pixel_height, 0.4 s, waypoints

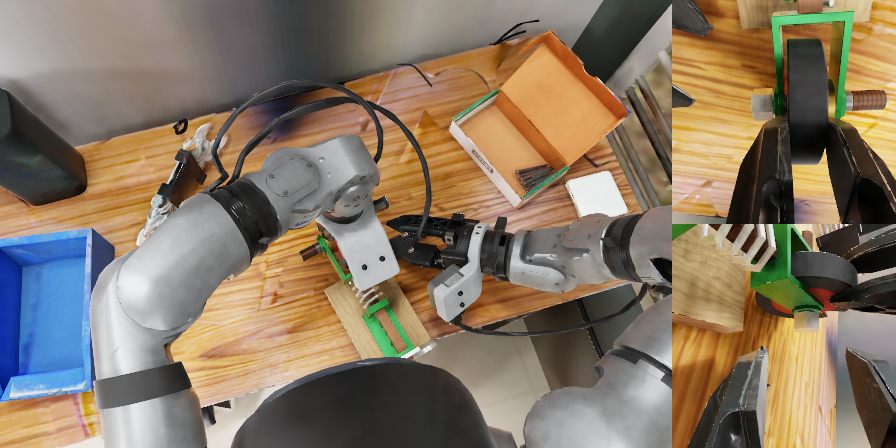R 76 636 192, -88 39 27, -25 -86 45, 43. L 4 623 199, 0 100 1, -90 0 -44, 19. Camera 698, 0 95 31, 100 0 0

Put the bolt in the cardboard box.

R362227042499495503499 L339230075500500500481
